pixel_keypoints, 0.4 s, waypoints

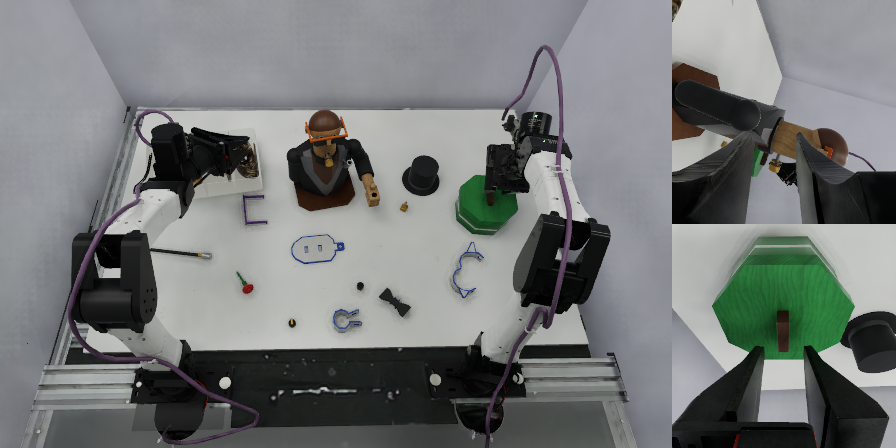R 379 -87 1029, 2 1 100, -100 -8 2, 36. L -210 -178 976, 42 -55 72, 12 -75 -65, 31. Camera 962, 3 -50 -87

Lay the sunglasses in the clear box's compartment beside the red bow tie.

R678438500 L391425483431366452432393461
